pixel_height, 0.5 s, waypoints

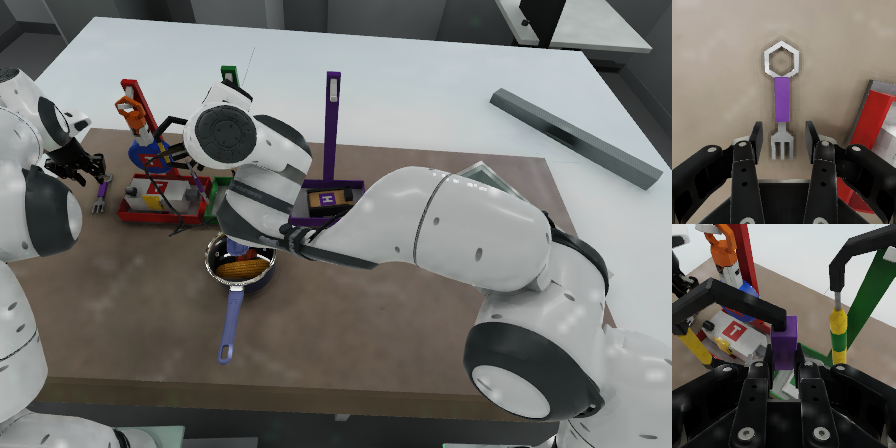R -251 515 551, -40 65 65, 85 0 52, 19. L -653 784 669, -1 100 7, 98 -1 19, 44. Camera 851, 4 82 57, 100 -5 0

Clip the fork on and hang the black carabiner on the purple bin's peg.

R202144336500500500481 L091180067500500501499
